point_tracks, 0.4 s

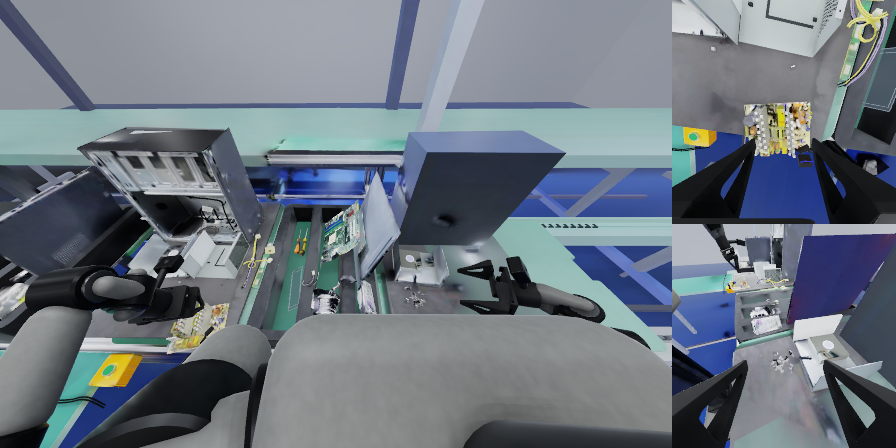R 333 161 489, -88 1 48, 35 -68 65, 90. L -386 216 484, -2 50 87, 99 -12 9, 70. Base. Camera 603, -1 -70 -72
0: (526.6, 293.9, 0.432)
1: (465.9, 306.2, 0.454)
2: (462.0, 268.5, 0.525)
10: (146.5, 301.5, 0.380)
11: (204.6, 305.1, 0.488)
12: (167.7, 310.7, 0.480)
base: (0.000, 0.000, 0.000)

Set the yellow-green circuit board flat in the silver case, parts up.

0: (526.6, 293.8, 0.432)
1: (465.8, 306.2, 0.454)
2: (461.9, 268.5, 0.525)
10: (142.7, 304.3, 0.378)
11: (201.7, 307.8, 0.486)
12: (164.0, 314.0, 0.476)
